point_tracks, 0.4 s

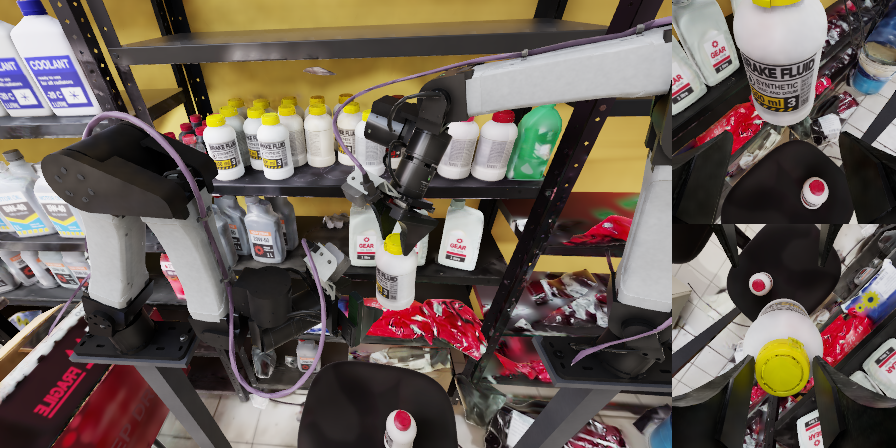R 106 31 546, -37 88 29, -56 -46 69, 47. L 44 130 555, 82 -30 50, 58 47 -67, 87. Camera 375, -4 -80 -59
0: (426.0, 178.8, 0.511)
1: (409.2, 251.2, 0.523)
2: (382.8, 232.3, 0.569)
10: (302.8, 326.7, 0.496)
11: (380.4, 315.3, 0.519)
12: (343.0, 278.5, 0.591)

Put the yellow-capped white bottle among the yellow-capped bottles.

0: (427.0, 172.6, 0.502)
1: (398.3, 239.7, 0.523)
2: (388.9, 233.3, 0.539)
10: (305.8, 326.3, 0.497)
11: (383.0, 315.3, 0.522)
12: (345.2, 277.9, 0.592)
